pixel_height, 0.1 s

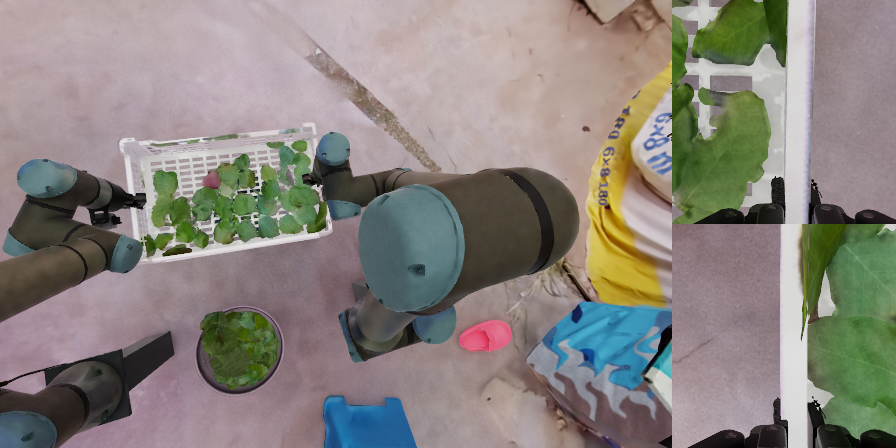R 104 891 261, 1 100 3, -99 2 -17, 14. L -451 902 167, 2 100 3, -98 3 -17, 14. Camera 1195, 17 98 13, 99 -17 0

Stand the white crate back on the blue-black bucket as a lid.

R322187297501500499486 L139210286501500500486
